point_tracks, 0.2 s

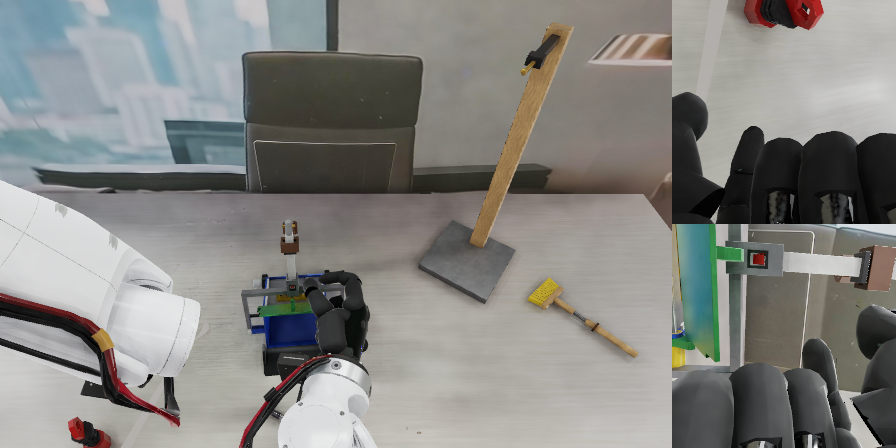R -27 86 617, -55 -77 33, -54 3 -84, 24, tips -18 -131 192, -8 -161 192, -19 -117 104, -8 -115 99, 5 -116 88. L -294 214 590, -1 87 48, -76 -32 57, 29, tips -20 136 200, -14 168 193, -13 122 113, 1 121 103, 13 122 90. Camera 695, 0 -69 -73
0: (363.9, 350.3, 0.578)
1: (326.4, 279.0, 0.635)
2: (309.5, 283.3, 0.598)
3: (-0.018, -0.131, 0.192)
4: (-0.008, -0.161, 0.192)
5: (-0.019, -0.117, 0.104)
6: (-0.008, -0.115, 0.099)
7: (0.005, -0.116, 0.088)
10: (110.6, 308.0, 0.532)
11: (124.3, 363.8, 0.604)
12: (140.4, 381.9, 0.576)
13: (-0.020, 0.136, 0.200)
14: (-0.014, 0.168, 0.193)
15: (-0.013, 0.122, 0.113)
16: (0.001, 0.121, 0.103)
17: (0.013, 0.122, 0.090)

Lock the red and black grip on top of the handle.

0: (363.8, 350.3, 0.578)
1: (326.6, 278.9, 0.636)
2: (308.9, 283.4, 0.597)
3: (-0.017, -0.131, 0.192)
6: (-0.009, -0.115, 0.098)
10: (112.3, 326.6, 0.531)
11: (114.1, 377.9, 0.603)
12: (127.9, 402.1, 0.572)
